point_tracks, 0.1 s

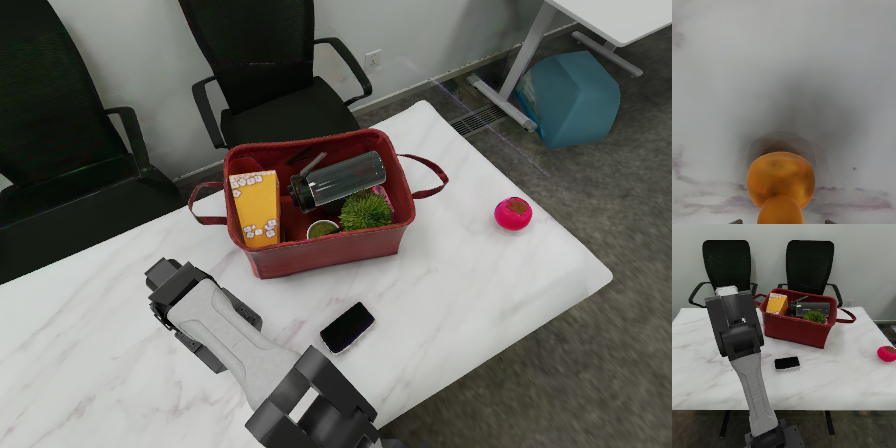R -171 237 683, -2 49 87, 60 -69 40, 63. Camera 775, 0 -51 -86
0: (229.8, 335.7, 0.579)
1: (229.0, 369.1, 0.666)
2: (260.3, 332.4, 0.700)

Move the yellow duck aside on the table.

0: (229.8, 338.5, 0.587)
1: (230.4, 373.2, 0.673)
2: (261.9, 335.9, 0.707)
